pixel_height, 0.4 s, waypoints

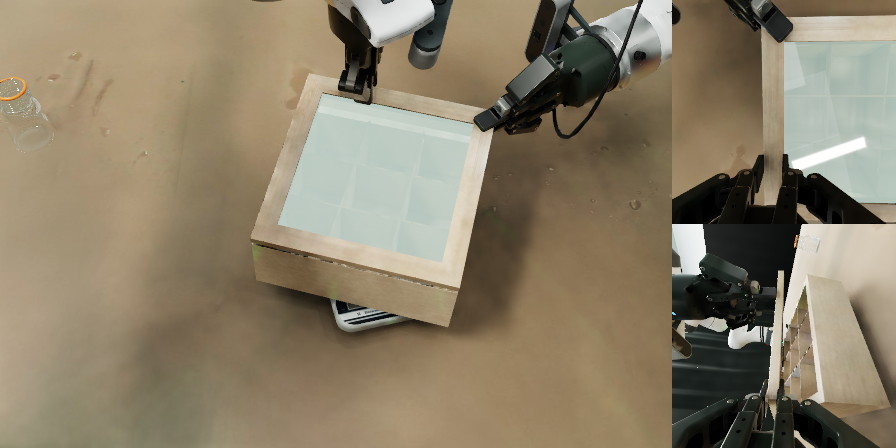R 181 626 600, -86 14 -50, 6 98 18, 13. L 40 608 642, 5 98 18, -26 18 -95, 25. Camera 778, 1 81 59, 100 -1 0

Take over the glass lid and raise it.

R486124152500500500487 L365083176501500500521
